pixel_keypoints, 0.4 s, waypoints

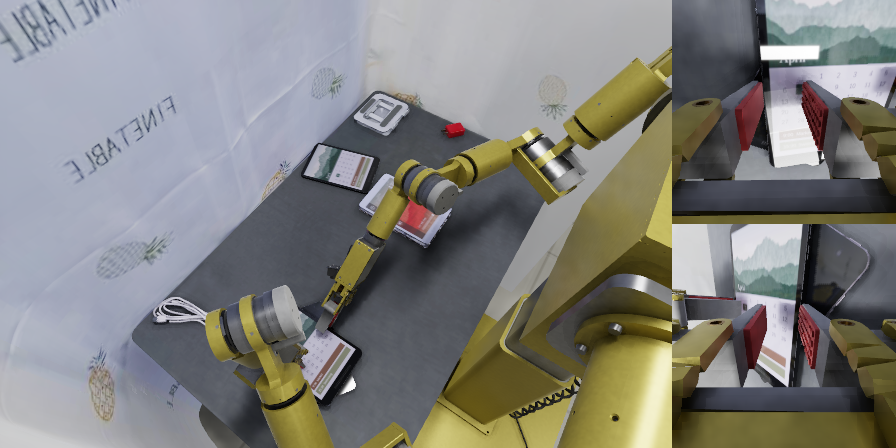R -20 205 867, -46 85 27, 36 -10 93, 27. L -85 293 815, 16 45 88, 57 -77 29, 32. Camera 876, 0 -54 -84

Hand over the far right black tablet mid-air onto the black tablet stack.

R518570476485647471497634486 L438706479465701484447741481
